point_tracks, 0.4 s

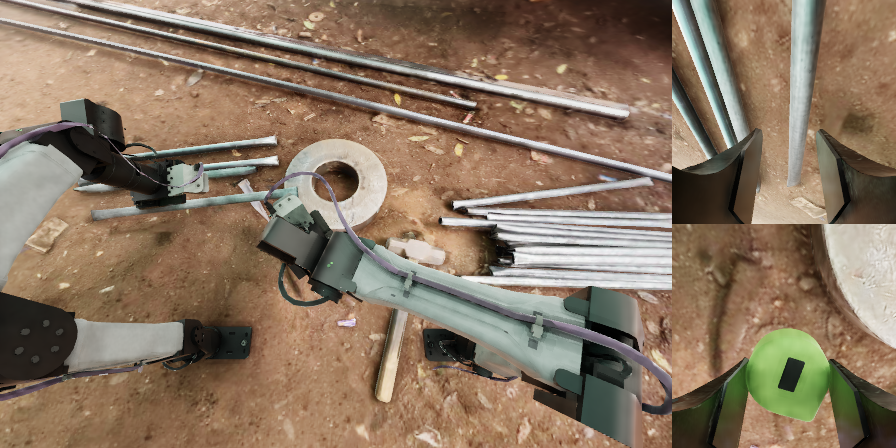R -59 61 527, -31 -16 94, 80 -58 16, 62. L -409 -75 547, 8 9 99, 11 99 -10, 44. Camera 612, 0 -33 -94
0: (324.3, 266.7, 0.415)
1: (297.1, 260.2, 0.521)
2: (325.1, 239.5, 0.534)
10: (118.4, 179.1, 0.427)
11: (170.1, 206.1, 0.543)
12: (169.2, 180.6, 0.550)

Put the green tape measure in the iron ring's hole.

0: (324.2, 266.8, 0.415)
1: (300.0, 258.1, 0.522)
2: (322.2, 241.6, 0.533)
10: (130.1, 187.8, 0.449)
11: (178.8, 215.5, 0.562)
12: (178.2, 186.8, 0.572)
